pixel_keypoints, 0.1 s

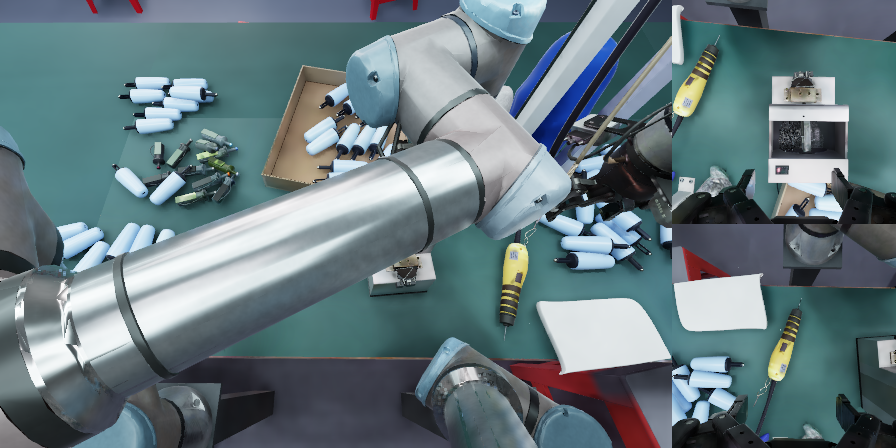R 395 -14 553, 0 43 90, -100 -1 0, 88. L 159 -79 594, 0 42 91, -100 8 -3, 77. Camera 757, -1 -43 -90

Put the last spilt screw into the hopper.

R794427500768487500706487500 L608362492559434493618427494
